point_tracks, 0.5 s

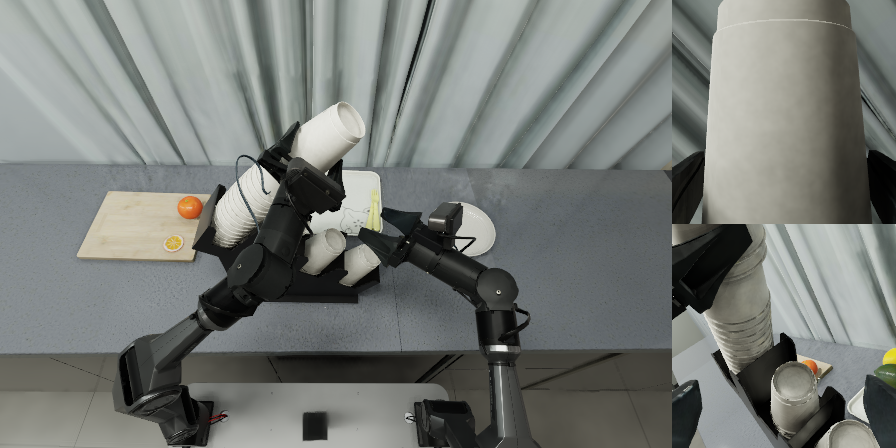R 73 0 623, -81 -48 34, 53 -36 77, 85. L -32 -119 556, 28 -85 44, 71 49 50, 83. Camera 883, 3 -56 -83
0: (438.6, 258.4, 0.582)
1: (363.2, 235.3, 0.583)
2: (389.5, 213.9, 0.663)
10: (290.0, 212.2, 0.503)
11: (338.5, 167.4, 0.582)
12: (290.5, 128.3, 0.530)

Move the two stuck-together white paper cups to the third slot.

0: (494.7, 262.2, 0.503)
1: (422.0, 209.0, 0.494)
2: (444.1, 200.7, 0.581)
10: (310.0, 205.3, 0.475)
11: (363.5, 156.7, 0.541)
12: (321.3, 116.0, 0.493)
